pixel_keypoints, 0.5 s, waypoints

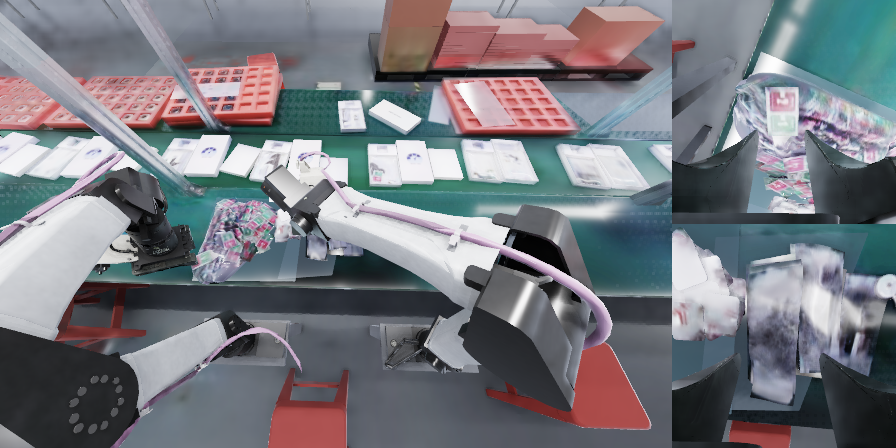R -52 0 531, -4 -13 99, 100 -8 2, 73. L -376 81 483, -41 51 76, -43 -84 34, 43. Camera 571, 0 -45 -90

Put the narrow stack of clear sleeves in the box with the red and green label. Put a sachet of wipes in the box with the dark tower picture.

R474518561464507548493504546 L354527563356535545362571555
